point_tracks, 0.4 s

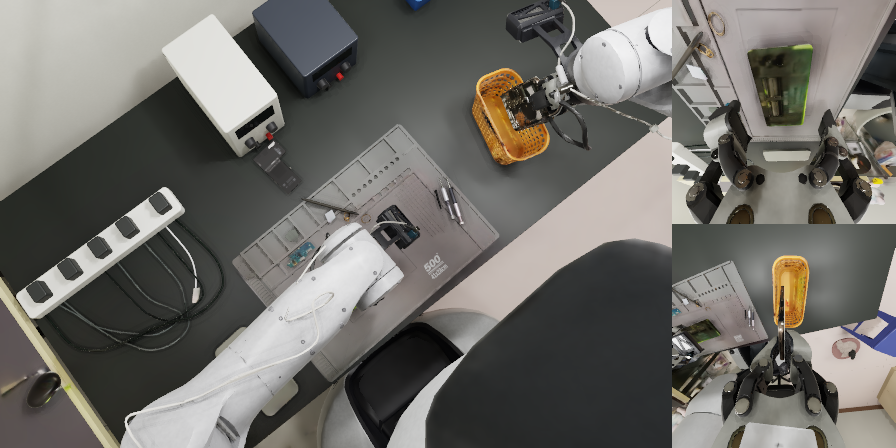R 307 -185 869, -9 -2 100, 91 -40 7, 7. L 36 93 1022, 2 14 99, 65 75 -12, 96. Camera 1081, 0 -16 -99
0: (584.1, 81.7, 0.750)
1: (534.9, 103.2, 0.868)
2: (551.3, 96.0, 0.870)
10: (358.0, 273.0, 0.903)
11: (378.5, 302.5, 1.015)
12: (335.1, 251.9, 1.029)

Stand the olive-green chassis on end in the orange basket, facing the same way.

0: (582.7, 80.0, 0.753)
1: (539.8, 99.9, 0.872)
2: (552.0, 94.7, 0.873)
10: (358.3, 272.3, 0.911)
11: (378.1, 303.0, 1.022)
12: (333.9, 253.2, 1.037)
